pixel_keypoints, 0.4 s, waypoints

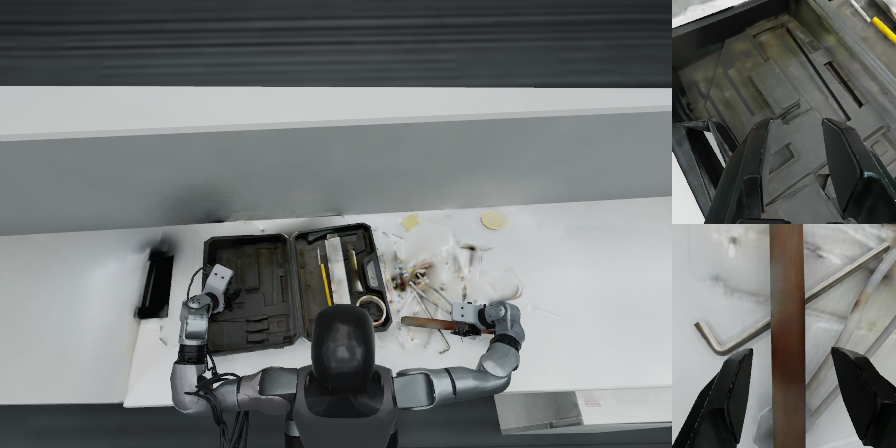R 337 281 1107, -51 33 79, 14 -88 45, 51. L -274 171 1054, 33 -19 93, 89 39 -23, 31. Camera 1144, 2 -51 -86

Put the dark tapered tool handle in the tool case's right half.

R647643525614667525614636520 L372619500407599501393589499
